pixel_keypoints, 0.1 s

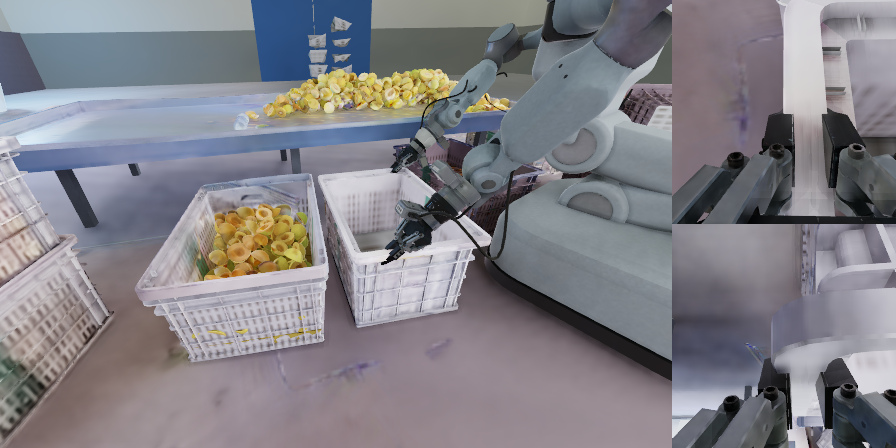R 210 -196 1140, -69 68 25, 19 50 -84, 14. L 111 83 677, -69 68 24, -21 -50 84, 14. Camera 662, -2 -86 -51

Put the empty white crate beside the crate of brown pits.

R576392501553426496555429507 L587502504548551497551559514
